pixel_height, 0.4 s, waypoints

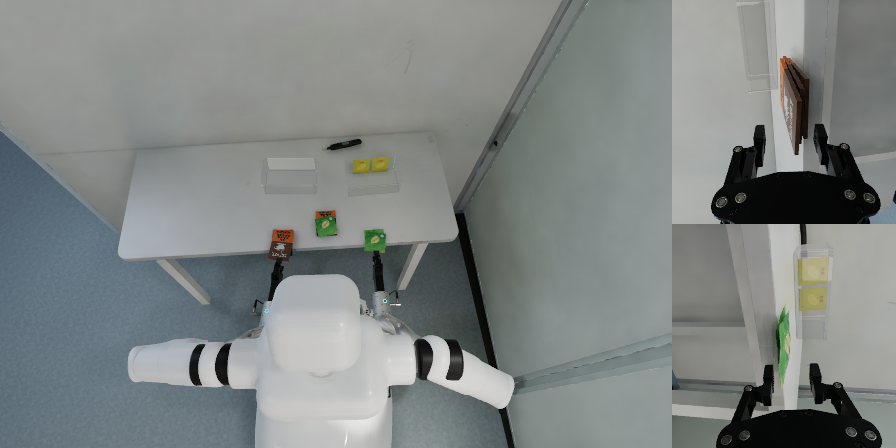R 136 1230 513, -3 14 99, 0 -99 14, 32. L -187 1220 478, 8 15 99, -1 99 -15, 43. Camera 1251, 0 89 46, 100 0 0

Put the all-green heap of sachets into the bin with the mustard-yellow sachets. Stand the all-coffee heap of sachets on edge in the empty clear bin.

R376252007513502499501 L280261013512495499499
